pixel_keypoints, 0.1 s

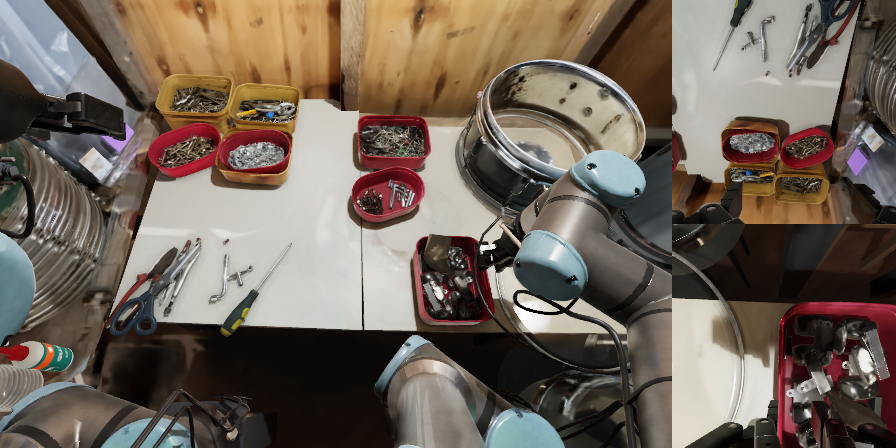R 310 83 699, -8 45 89, -100 -3 -8, 31. L -310 -114 433, -2 -3 100, -100 1 -2, 87. Camera 762, 2 -45 -89

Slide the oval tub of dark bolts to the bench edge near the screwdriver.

R688507463664548468642548469
